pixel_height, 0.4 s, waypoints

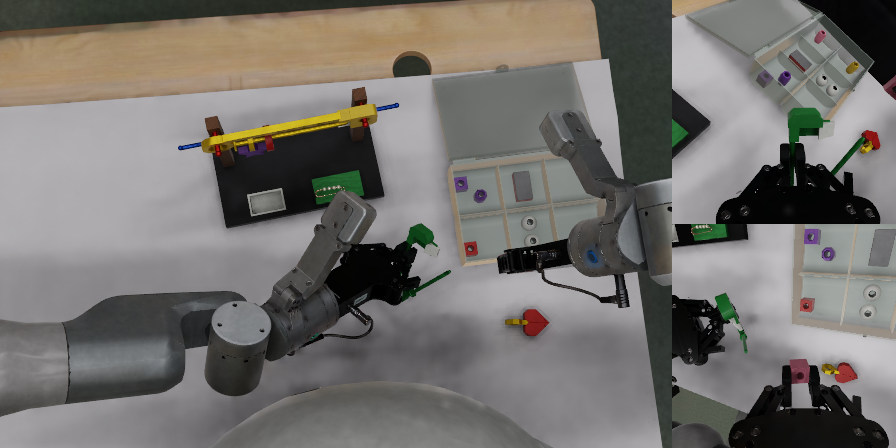R 197 1040 154, -37 93 3, 92 36 15, 15. L 79 1095 172, 70 54 47, 69 -35 -63, 4. Camera 1190, 0 98 19, 100 0 0

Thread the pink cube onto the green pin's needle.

R498288158497498510485 L419264091505507493496
